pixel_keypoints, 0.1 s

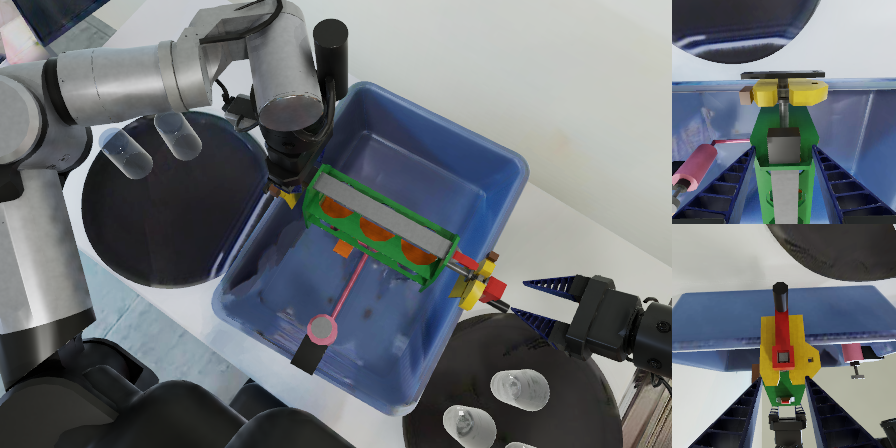R 288 114 738, -65 -16 74, -50 83 -26, 44. L -45 -80 759, 0 28 96, 51 -83 24, 58. Camera 935, 0 -27 -96

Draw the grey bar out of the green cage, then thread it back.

R769647500695582501677640500 L467375509484395508458457507
